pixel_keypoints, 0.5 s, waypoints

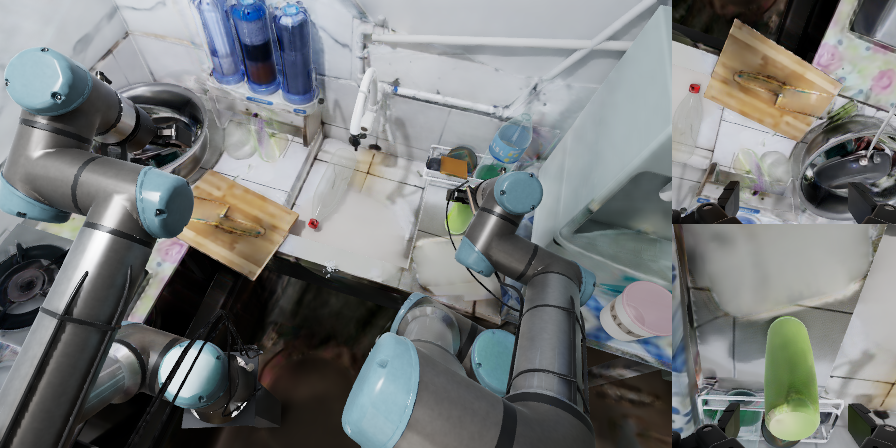R 343 -60 968, 9 -2 100, -98 -15 9, 87. L -335 -148 739, -4 4 100, -100 0 -4, 88. Camera 986, 1 -51 -86

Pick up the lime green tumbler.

R642463566
